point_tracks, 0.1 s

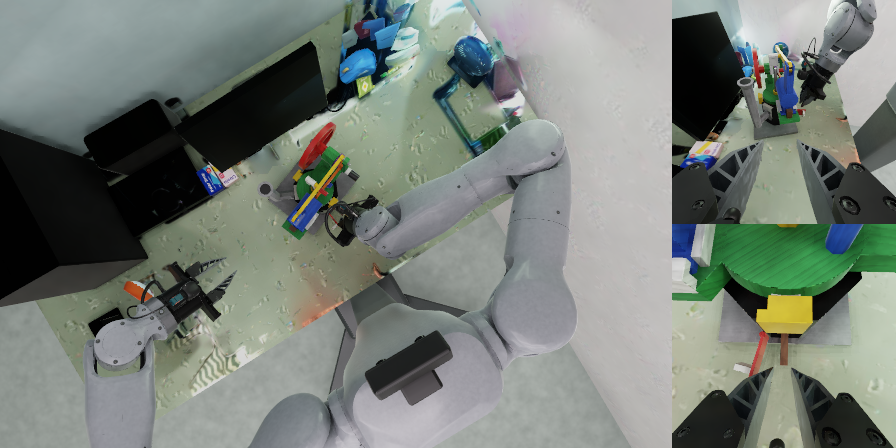R 24 -23 1094, -30 -18 94, 62 -79 4, 17. L -233 94 900, 61 -52 60, 67 74 -3, 34. Camera 1154, 0 -4 -100
0: (361.7, 223.6, 0.982)
1: (340.9, 220.9, 1.093)
2: (349.7, 209.6, 1.095)
10: (181.1, 303.0, 0.828)
11: (235.8, 277.2, 0.900)
12: (219.2, 258.3, 0.901)

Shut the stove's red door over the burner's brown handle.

0: (360.3, 226.3, 0.972)
1: (337.8, 222.4, 1.082)
2: (346.3, 211.4, 1.084)
10: (181.0, 303.0, 0.828)
11: (235.9, 277.2, 0.899)
12: (219.0, 258.1, 0.901)
